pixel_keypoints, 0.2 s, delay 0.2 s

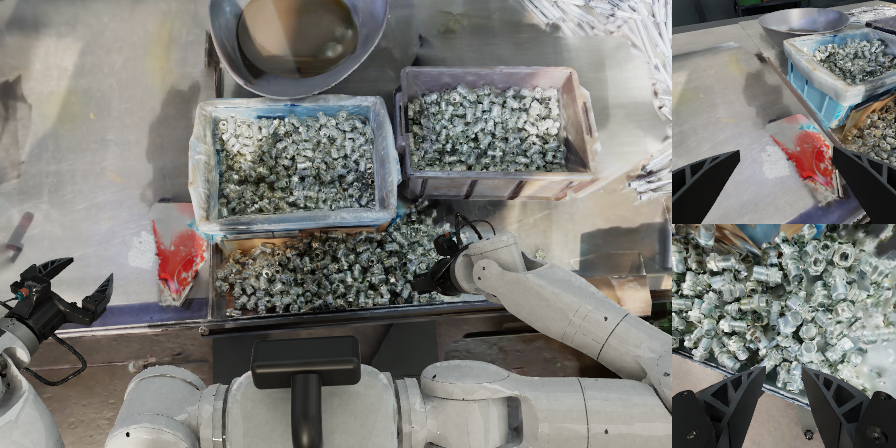R 185 124 1101, -33 19 93, 91 -21 36, 33. L -445 85 966, 29 -54 79, 93 36 -10, 90. Camera 1169, -1 -32 -95

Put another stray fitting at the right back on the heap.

R624580500581593500606584501
